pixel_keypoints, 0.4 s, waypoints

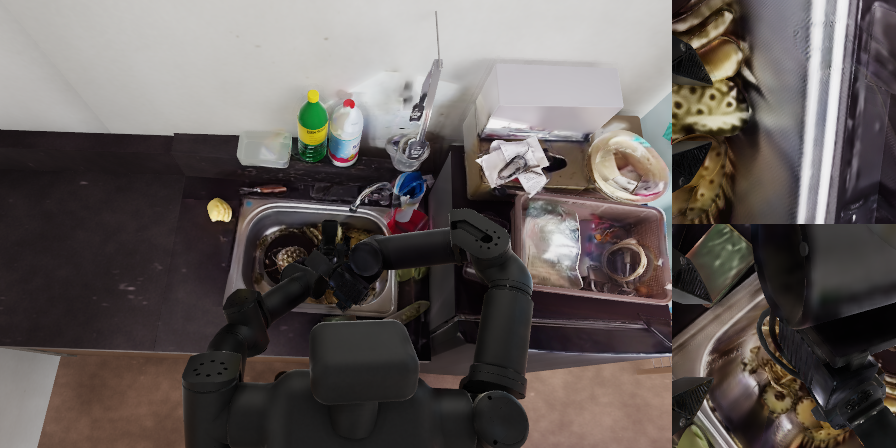R 50 201 1231, 10 25 96, 62 -77 14, 64. L 6 50 1502, 13 -33 94, 99 4 -12, 49. Camera 1329, 1 -37 -93

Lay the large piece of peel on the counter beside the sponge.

R515598500510621501526590500 L495541498509522498493521497
